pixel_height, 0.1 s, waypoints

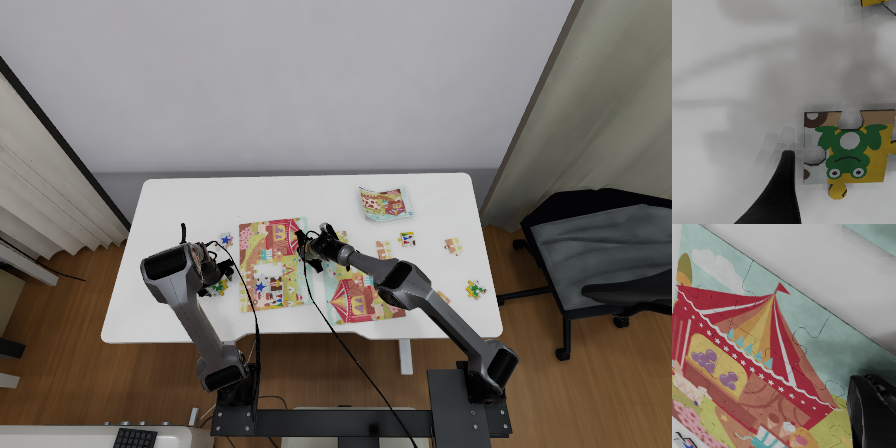R -133 1127 536, -37 88 31, 47 46 -75, 0. L -393 1123 429, 0 100 0, 74 0 67, 68. Camera 1144, -2 87 50, 100 2 0

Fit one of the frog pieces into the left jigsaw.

R304256004500500500500 L219284013500498500501
